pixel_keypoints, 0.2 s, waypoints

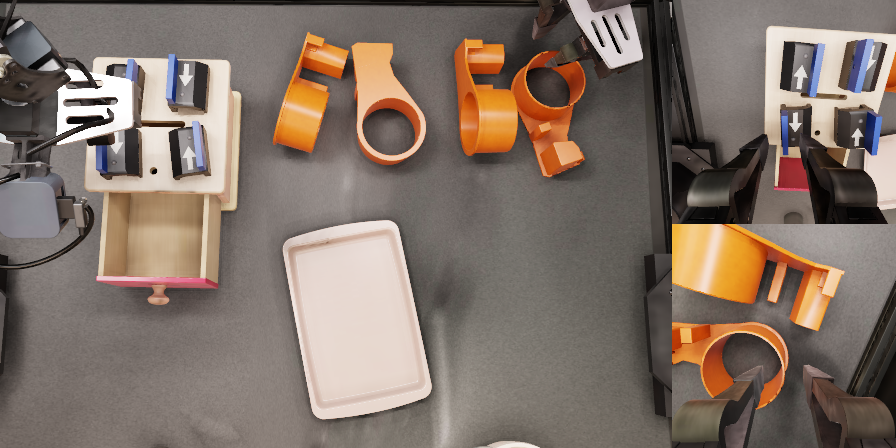R 249 -209 813, -17 21 96, -34 -93 15, 31. L -242 -90 670, -1 14 99, 100 -4 2, 28. Camera 833, 2 -16 -99

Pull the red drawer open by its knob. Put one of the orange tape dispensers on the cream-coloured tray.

R763166522718275519700214519 L202302505277365504231368504
